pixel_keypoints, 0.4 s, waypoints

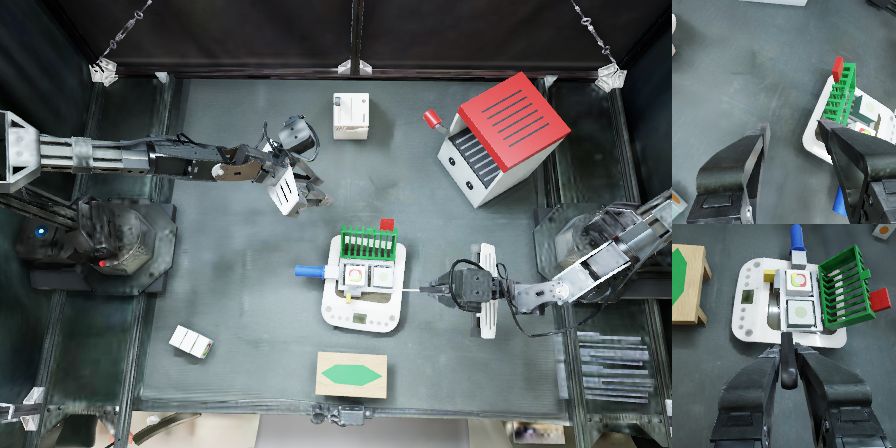R 170 116 852, -76 7 64, 6 -98 18, 9. L -25 -62 900, 75 13 64, 36 74 -57, 40. Camera 990, 0 -30 -95

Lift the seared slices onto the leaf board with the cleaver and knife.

R662600500596607501596590499 L454349482505398499487385499
